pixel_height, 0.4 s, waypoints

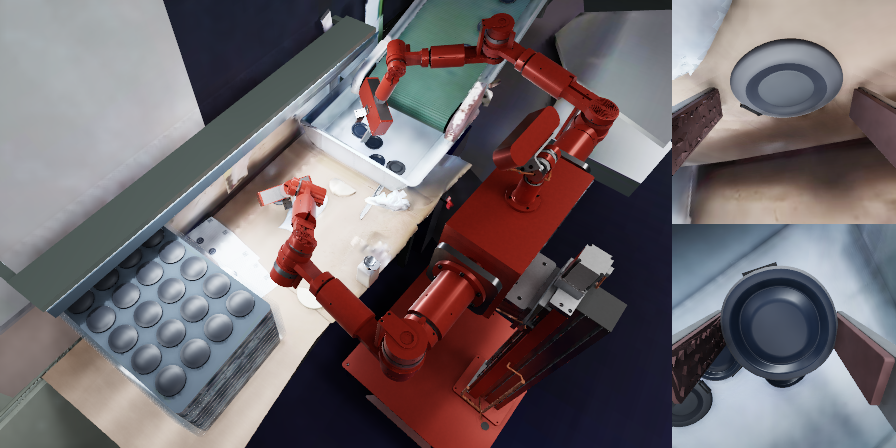R 84 1165 1102, -28 95 14, -25 -21 95, 64. L -187 1263 913, -24 82 52, -91 -1 -41, 83. Camera 1281, 0 85 53, 100 0 0

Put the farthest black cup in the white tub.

R361136093500501500489 L280194015500500499474
